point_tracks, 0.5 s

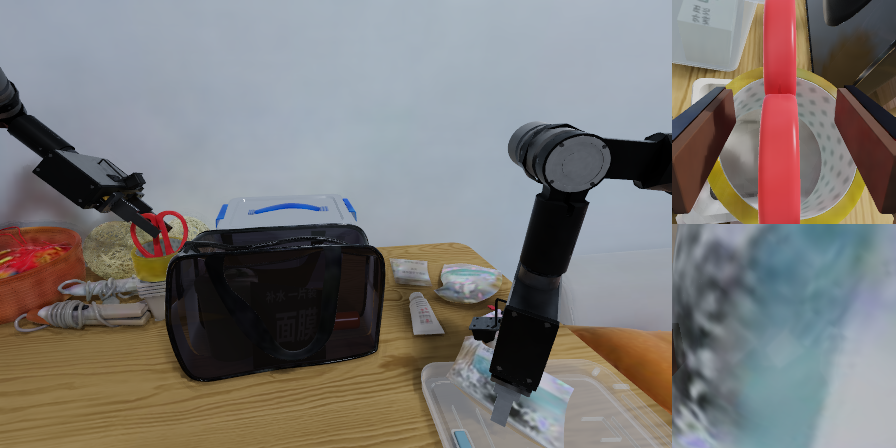R 217 212 409, -1 92 39, 56 -32 76, 74. L -309 7 556, 75 64 17, 15 10 -98, 42. Base. Camera 389, 1 -92 -39
0: (528.0, 313.4, 0.362)
1: (499.2, 418.3, 0.373)
2: (510.8, 365.4, 0.445)
10: (97.5, 182.2, 0.535)
11: (150.5, 230.2, 0.525)
12: (164.8, 226.3, 0.586)
base: (0.000, 0.000, 0.000)

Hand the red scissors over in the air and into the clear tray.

0: (527.9, 313.6, 0.363)
1: (502.6, 402.6, 0.393)
2: (508.0, 377.8, 0.426)
10: (97.4, 182.4, 0.535)
11: (155.6, 228.9, 0.546)
12: (160.2, 227.6, 0.566)
